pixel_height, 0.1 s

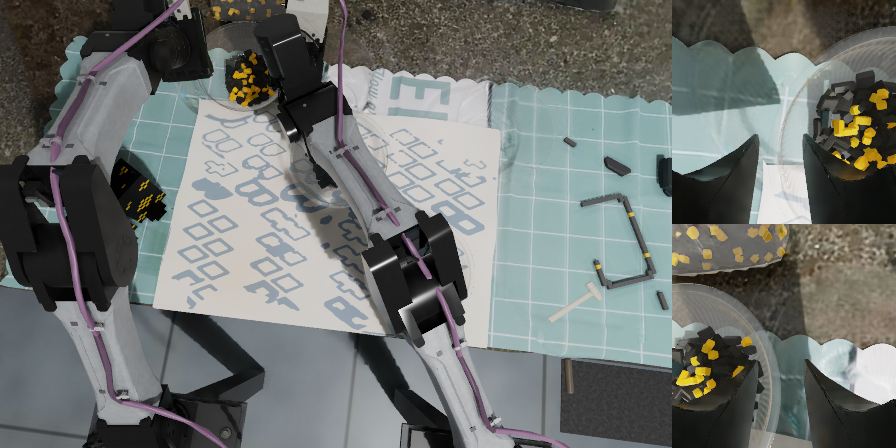R -74 712 454, -10 51 86, 98 18 1, 34. L -232 717 444, 8 79 61, 99 -12 2, 32. Camera 771, 0 97 23, 100 0 0

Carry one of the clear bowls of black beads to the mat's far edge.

R289057064500498502500 L199062057502499499501
